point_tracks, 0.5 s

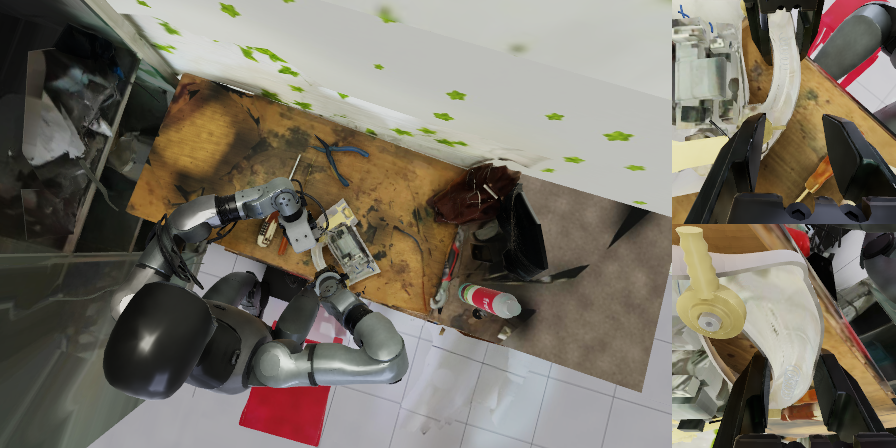R -31 119 904, -16 -21 97, -87 50 -3, 27. L -70 46 856, 24 64 73, -92 39 -5, 41. Camera 940, 0 -7 -100
0: (330.6, 288.9, 0.788)
1: (331.9, 266.2, 0.905)
2: (315.9, 275.4, 0.903)
10: (290.5, 209.6, 0.769)
11: (295.2, 248.2, 0.855)
12: (318.6, 238.2, 0.857)

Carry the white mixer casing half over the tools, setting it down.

0: (330.1, 289.3, 0.788)
1: (326.7, 268.9, 0.904)
2: (319.9, 272.8, 0.903)
10: (291.1, 210.0, 0.767)
11: (296.3, 248.7, 0.853)
12: (319.6, 238.7, 0.855)
